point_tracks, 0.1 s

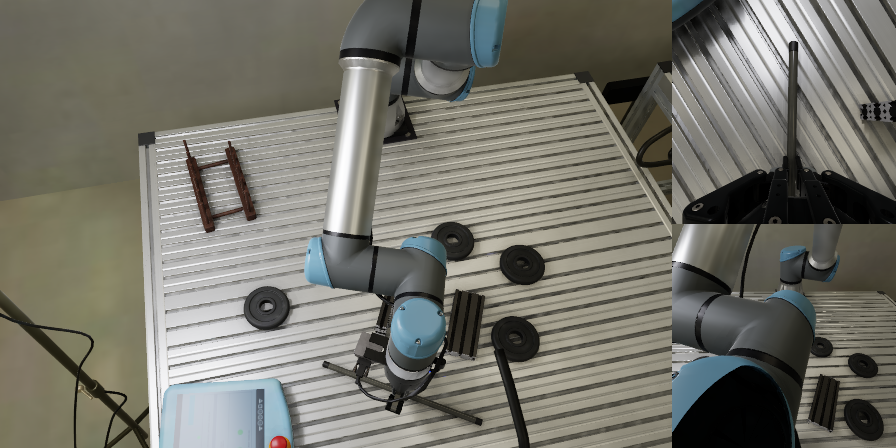R 118 308 1124, 0 54 84, 36 -78 51, 11. Camera 1126, 0 -55 -84
0: (406.4, 368.6, 1.023)
1: (397.3, 398.6, 1.116)
2: (402.4, 382.9, 1.132)

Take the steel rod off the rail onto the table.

0: (406.5, 368.8, 1.023)
1: (396.0, 402.5, 1.113)
2: (403.6, 379.4, 1.136)
